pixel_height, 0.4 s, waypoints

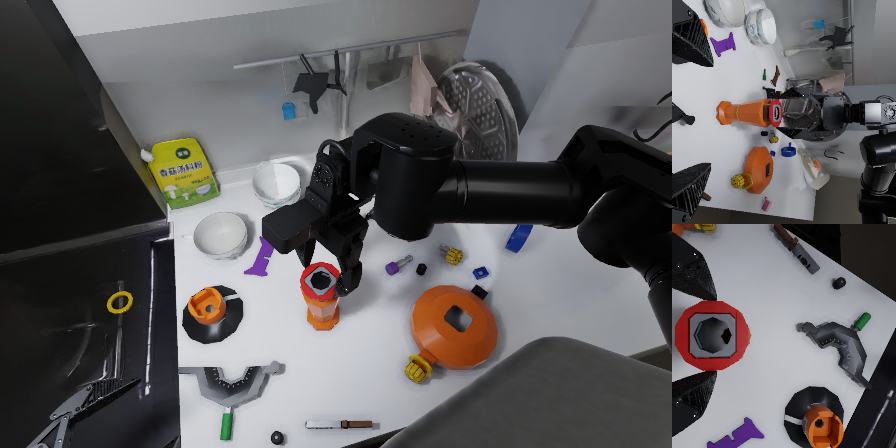R -26 597 288, -18 97 -18, -71 0 71, 71. L -228 542 81, 69 27 68, 70 1 -71, 92. Camera 766, 0 83 56, 100 0 0

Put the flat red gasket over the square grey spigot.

R321282159500500500458
